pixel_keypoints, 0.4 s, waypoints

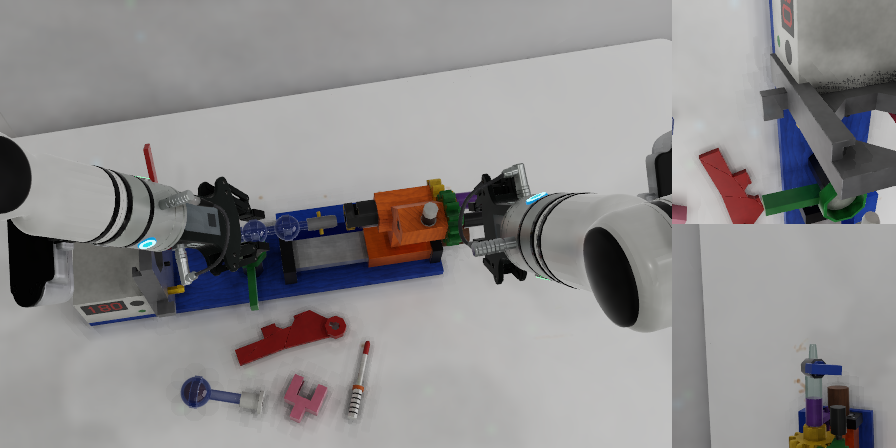R 132 1 667, -8 -4 100, 14 99 6, 26. L -83 8 752, 46 10 88, -15 -97 19, 26. Camera 785, 0 -46 -89

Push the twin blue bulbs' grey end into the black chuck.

R678500633637461611642522610 L339493500415496497418526503
